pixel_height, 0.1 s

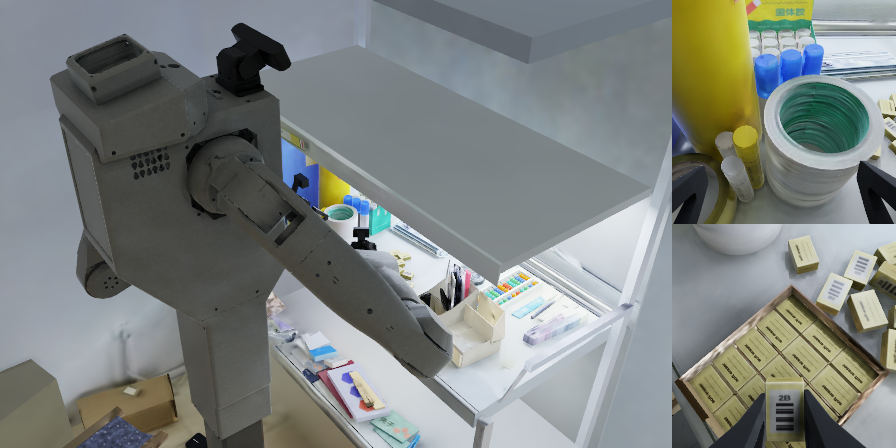R 65 1255 1605, -1 74 67, 100 2 0, 22. L -59 1180 1790, 76 39 52, 57 -1 -82, 89. Camera 1308, 0 56 83, 100 0 0

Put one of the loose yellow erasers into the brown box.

R360274045499500500494 L316211128500500500499
